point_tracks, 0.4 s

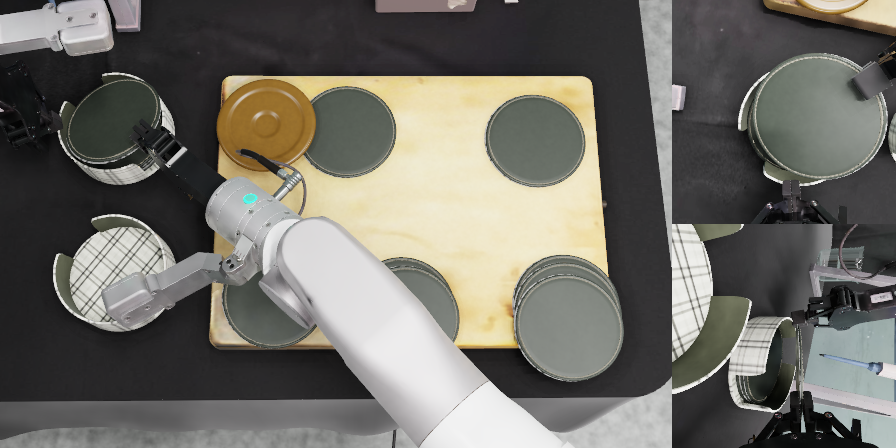R -192 -85 864, -70 -49 52, -27 -50 -82, 4. L -301 -107 905, 27 22 94, 24 93 -29, 0. Camera 873, -2 -29 -96
0: (219.4, 196.4, 0.801)
1: (150.0, 146.5, 0.873)
2: (139.3, 133.0, 0.854)
10: (-25.3, 79.3, 0.793)
11: (51.3, 131.3, 0.903)
12: (48.6, 114.3, 0.908)

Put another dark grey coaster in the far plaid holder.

0: (213.3, 195.7, 0.824)
1: (145.3, 145.9, 0.895)
2: (136.4, 134.8, 0.878)
10: (-24.0, 83.3, 0.797)
11: (51.7, 134.8, 0.907)
12: (49.0, 117.9, 0.912)
